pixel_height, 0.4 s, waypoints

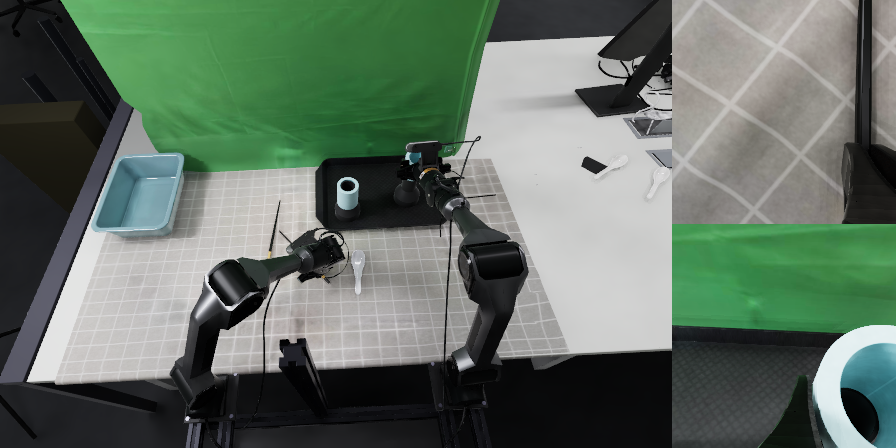R 207 759 700, -9 48 87, 99 0 11, 63. L -79 935 456, -21 94 26, 75 -2 66, 6. Camera 950, -2 84 54, 100 2 0

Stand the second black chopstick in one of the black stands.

R415162181485500498460 L316268015500500500494
